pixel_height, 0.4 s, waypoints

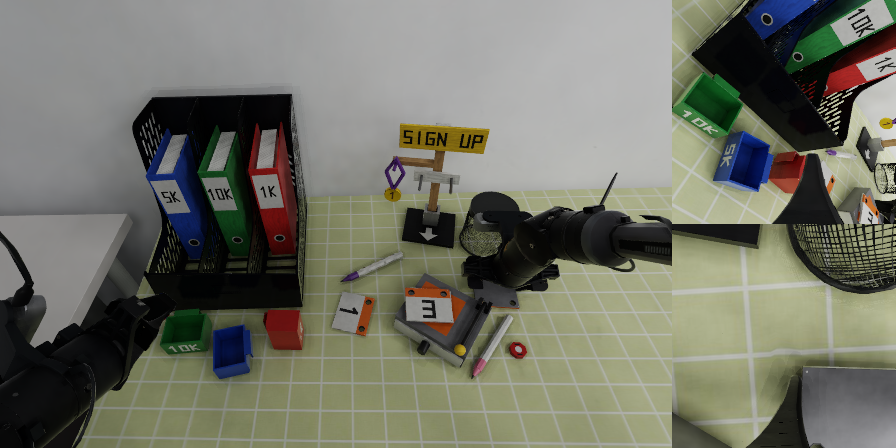R 255 579 371, 3 95 30, 100 0 -8, 72. L -227 382 207, 18 54 82, 63 -71 33, 46. Camera 591, -3 74 67, 100 5 0

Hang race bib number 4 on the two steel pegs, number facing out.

R495276032499498500494 L171321204491504490529
